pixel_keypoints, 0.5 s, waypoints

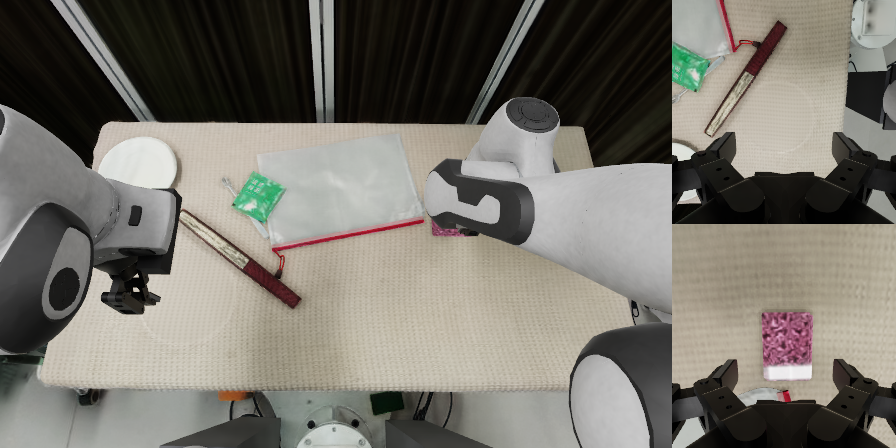R 260 -30 860, -1 36 93, -3 93 -36, 85. L -250 59 583, 3 36 93, -1 93 -36, 85. Camera 864, 0 -36 -93

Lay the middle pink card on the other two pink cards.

R655416419631423432636501427
